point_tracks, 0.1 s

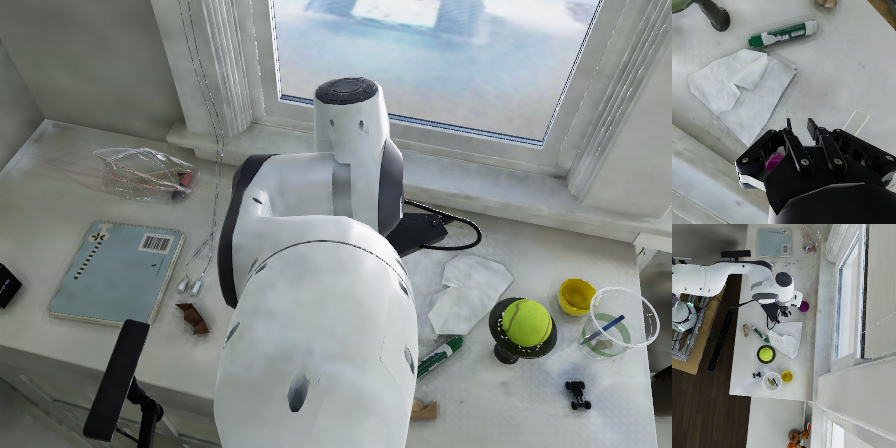R 47 77 830, 10 65 75, -90 38 -21, 34. Camera 761, 1 -60 -80
0: (361.0, 223.4, 0.739)
1: (381.4, 266.6, 0.835)
2: (350.4, 280.4, 0.824)

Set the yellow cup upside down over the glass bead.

0: (388.4, 201.3, 0.723)
1: (421.1, 247.8, 0.810)
2: (386.8, 270.9, 0.796)
